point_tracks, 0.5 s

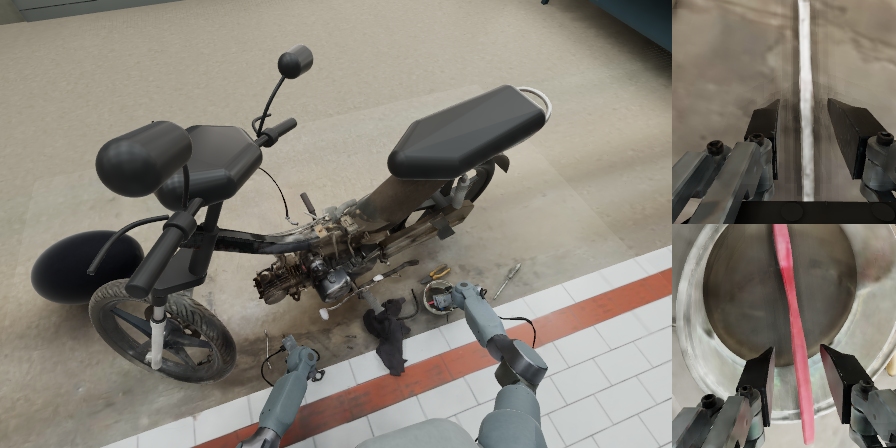R 492 329 1495, 9 23 97, -23 -94 25, 32. L -172 542 1399, -20 29 94, 80 -50 32, 31. Camera 1493, 0 -55 -83
0: (453.1, 297.4, 1.379)
1: (448.4, 303.7, 1.489)
2: (444.7, 292.0, 1.502)
10: (297.2, 356.7, 1.286)
11: (299.7, 350.5, 1.407)
12: (289.4, 358.1, 1.391)

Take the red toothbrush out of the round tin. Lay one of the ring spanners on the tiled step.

0: (452.4, 297.5, 1.396)
1: (447.8, 303.8, 1.505)
2: (444.2, 292.3, 1.518)
10: (297.2, 356.4, 1.296)
11: (299.6, 350.3, 1.416)
12: (289.5, 357.7, 1.400)
